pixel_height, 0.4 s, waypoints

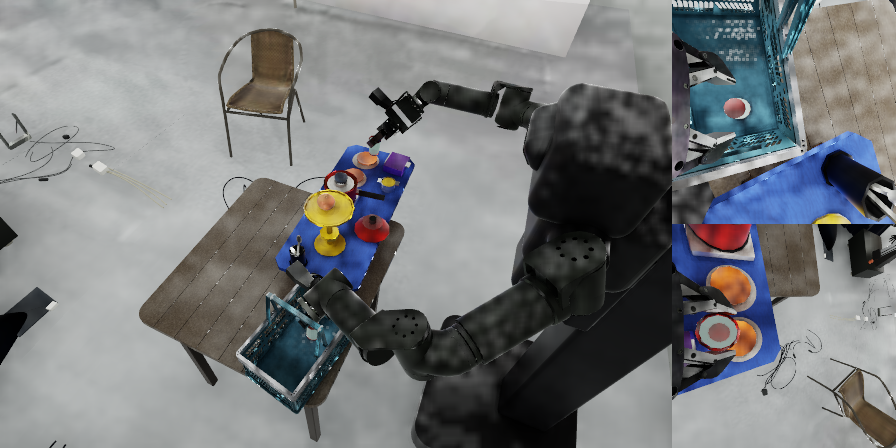R 140 937 1235, -48 82 31, 57 3 82, 48. L -71 1066 575, -22 95 23, 70 0 71, 63. Camera 1192, 0 75 66, 100 0 0

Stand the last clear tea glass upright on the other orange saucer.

R374139253503501498455 L313316126500500500498
